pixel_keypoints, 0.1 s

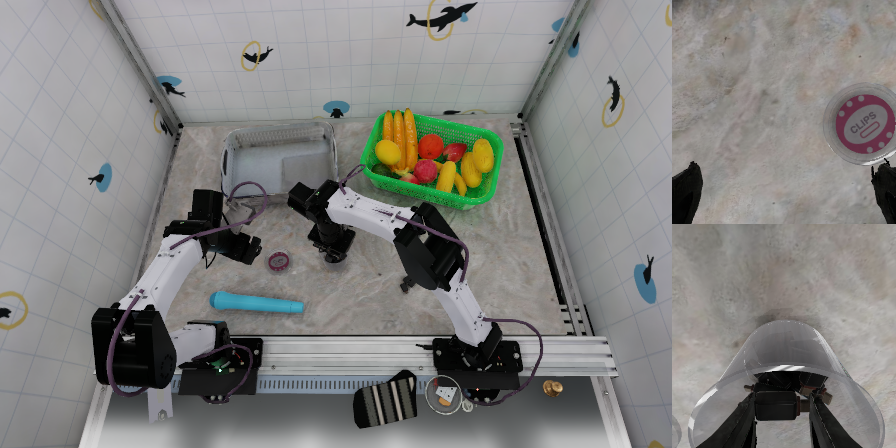R -5 69 1009, 6 49 87, 89 37 -27, 28. L -239 50 987, 22 12 97, 91 34 -25, 92. Camera 971, -5 -48 -87

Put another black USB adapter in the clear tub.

R493508500493538497501544503 L383524500427542499388517501
